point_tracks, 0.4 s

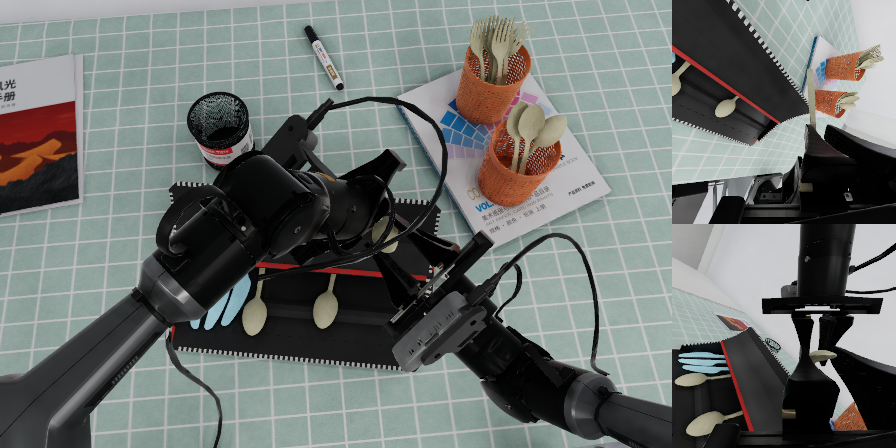R 55 15 596, -69 -70 20, 63 -71 -32, 31. L 40 -15 619, 43 0 90, 66 -68 -32, 18. Camera 785, -1 -38 -92
0: (472.6, 322.1, 0.572)
1: (372.9, 255.1, 0.604)
2: (404.8, 221.1, 0.588)
10: (322.1, 208.0, 0.511)
11: (384.3, 198.2, 0.613)
12: (360.6, 222.3, 0.625)

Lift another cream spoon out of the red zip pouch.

0: (514.3, 290.4, 0.524)
1: (423.8, 207.7, 0.576)
2: (438.2, 193.9, 0.572)
10: (317.8, 250.3, 0.527)
11: (361.8, 232.3, 0.639)
12: (332.4, 248.0, 0.648)
